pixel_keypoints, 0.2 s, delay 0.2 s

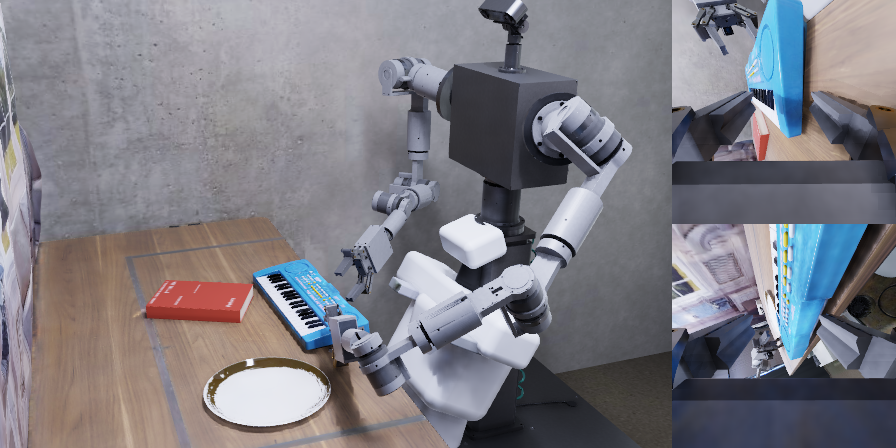R 22 157 1927, -50 58 -64, 35 81 46, 69. L -11 250 1738, -19 8 98, 17 98 -5, 61. Camera 878, 0 -94 -34

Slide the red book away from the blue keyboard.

R531548501504574503514610501 L510674476502697478495639478
